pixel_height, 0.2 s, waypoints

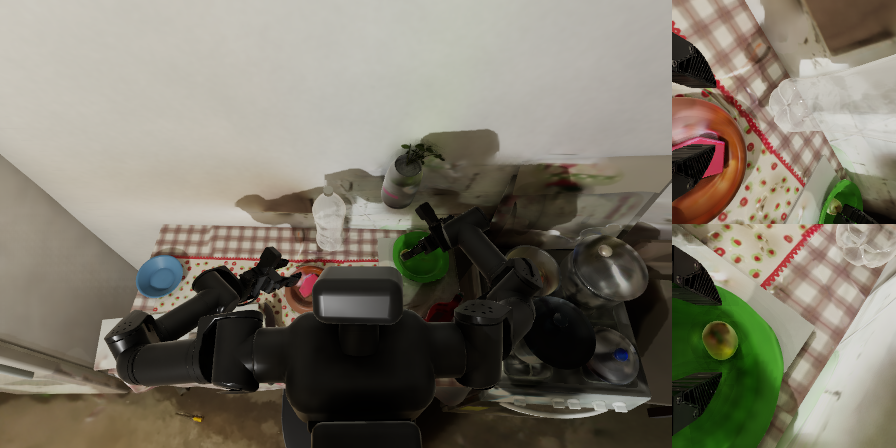R 261 1348 625, -44 89 9, 75 31 59, 65. L -161 1279 534, 50 69 52, 72 0 -69, 55. Camera 1399, -1 87 49, 100 1 0

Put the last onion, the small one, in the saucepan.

R408254042500500500501 L292269119500500500501
